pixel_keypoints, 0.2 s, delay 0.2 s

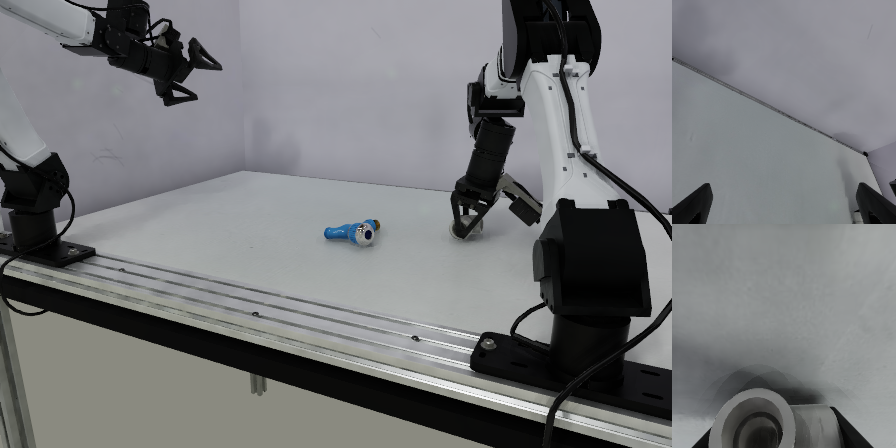R 236 6 939, -20 91 36, -45 24 -86, 56. L -277 -301 1092, 68 10 73, 67 -50 -55, 94. Camera 294, 0 -96 -29

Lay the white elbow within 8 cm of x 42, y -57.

R649412500632502484626510515 L317260500384261500356313500
